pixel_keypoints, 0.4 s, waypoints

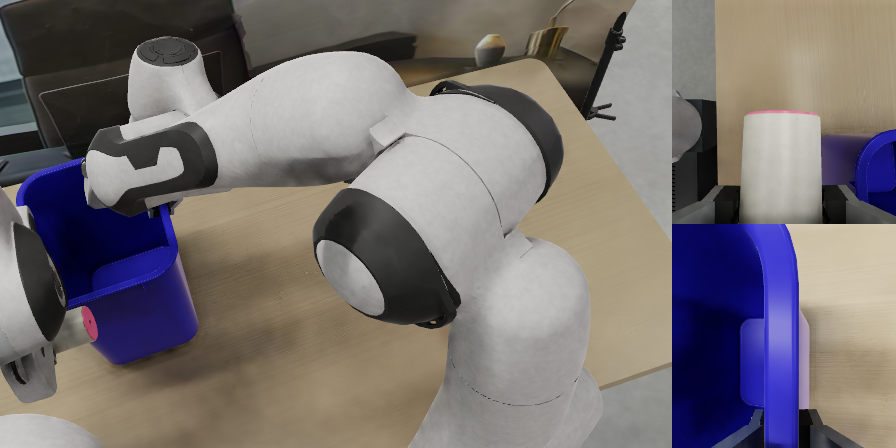R -249 -23 1076, -20 62 76, 92 -14 36, 6. L -335 128 867, 0 57 82, -30 -78 54, 42. Camera 1098, 0 -57 -82

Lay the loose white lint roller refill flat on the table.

R322390512312476513326474510 L173587501209655488211678514
